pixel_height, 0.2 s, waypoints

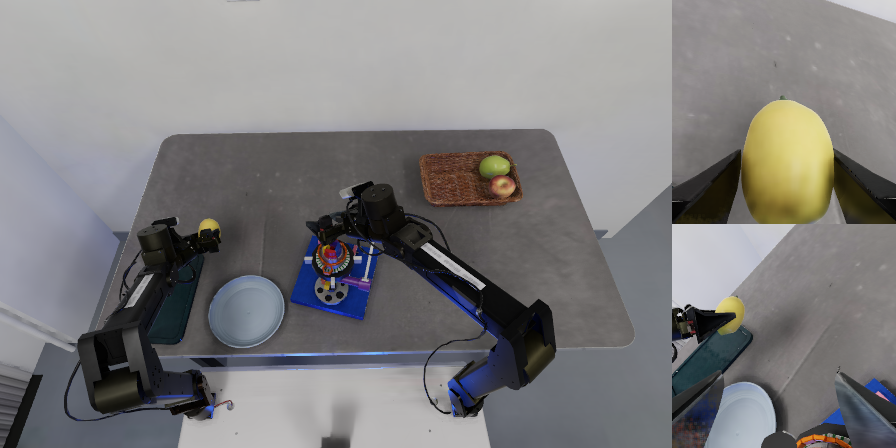R -51 720 464, -77 46 44, 63 48 61, 68. L -357 846 509, 23 56 80, 94 -34 -3, 53. Camera 986, -2 85 53, 100 3 0

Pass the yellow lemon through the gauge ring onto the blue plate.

R300218264494508509499 L220226158513518497497
